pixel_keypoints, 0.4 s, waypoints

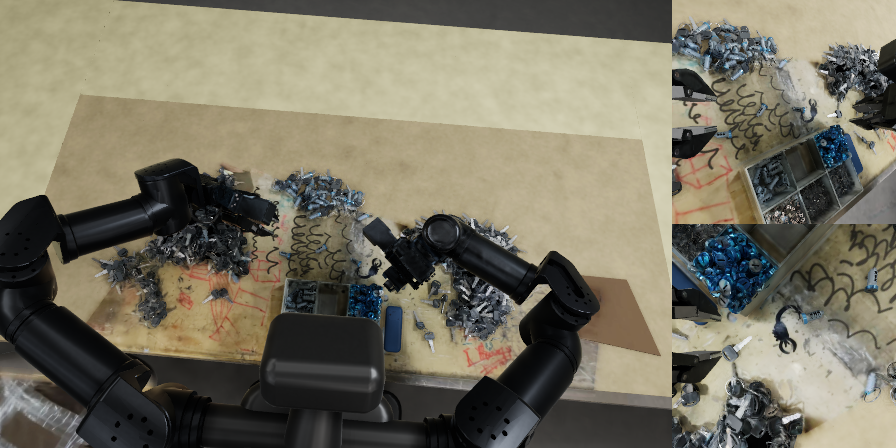R 151 142 1145, -2 33 94, 78 -59 23, 31. L -159 2 1098, 49 34 80, -37 91 -16, 25. Camera 1200, 2 -38 -93

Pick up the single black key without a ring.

R567560530558592524562569527 L400473500431512501436490499
